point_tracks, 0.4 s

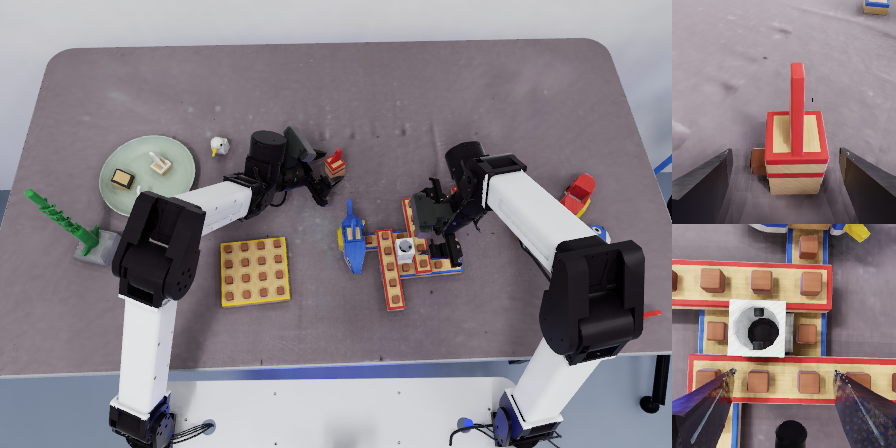R 164 26 884, -40 42 82, -12 -91 40, 61. L -13 -120 973, 73 -23 65, 54 77 -34, 66. Camera 866, 1 -41 -91
0: (459.8, 210.1, 0.786)
1: (425.2, 257.2, 0.868)
2: (417.2, 218.7, 0.900)
10: (284.6, 176.5, 0.895)
11: (340.9, 182.4, 0.958)
12: (319.1, 152.8, 0.987)

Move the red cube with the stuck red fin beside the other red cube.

0: (459.8, 210.2, 0.786)
1: (425.3, 257.2, 0.868)
2: (417.3, 218.7, 0.900)
10: (286.9, 176.4, 0.900)
11: (335.3, 172.8, 0.973)
12: (327.3, 162.3, 0.984)
